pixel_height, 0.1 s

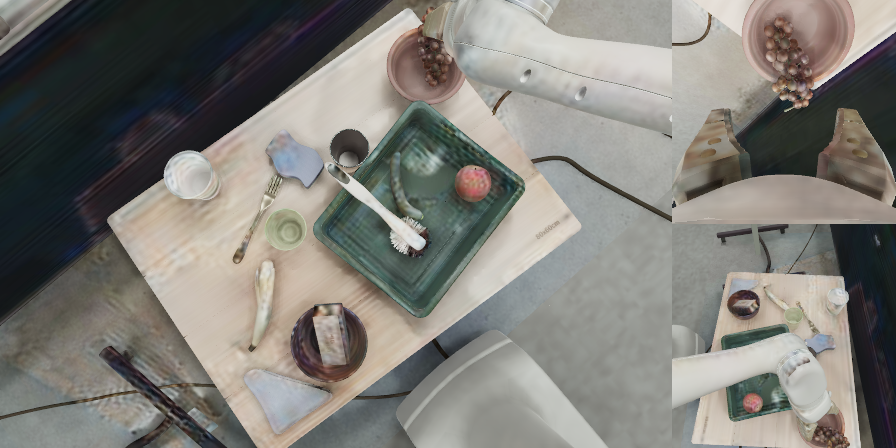R 195 673 376, 5 90 44, -98 -4 19, 88. Camera 888, -1 100 9, 100 1 0

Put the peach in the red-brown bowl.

R463034227497503501501
